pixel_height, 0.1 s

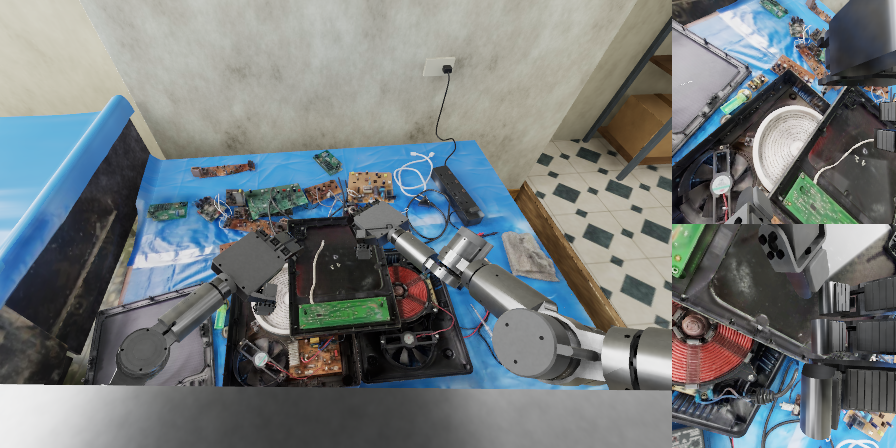R 75 729 501, -9 99 -11, 1 -11 -99, 0, tips -61 -84 119, -59 -90 114, -32 -96 99, -6 -90 64. L -156 643 347, -13 99 -3, 17 6 98, 127, tips -62 48 147, -94 191 126, -73 218 120, -11 105 32. Base. Camera 874, -1 78 62, 100 1 0

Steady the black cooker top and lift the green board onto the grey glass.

R365245144500500500500t500500500i500500500m500500500r500500499 L273287229498492494500t500500500i500500500m499501500r500500500 B500500500
